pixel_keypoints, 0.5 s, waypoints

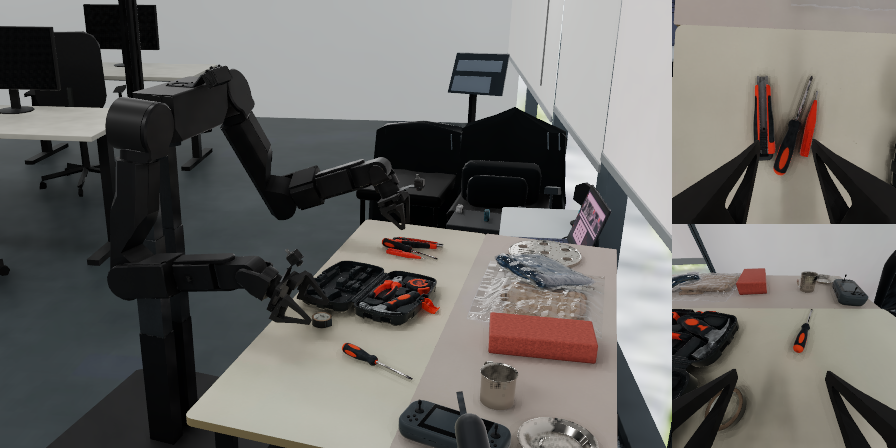R -46 189 1637, 86 48 -18, -36 31 -88, 99. L 196 -4 2136, 43 89 15, -30 30 -91, 60. Camera 813, 0 -94 -34

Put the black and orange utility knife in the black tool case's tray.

R434588500 L562440508572503515577491510
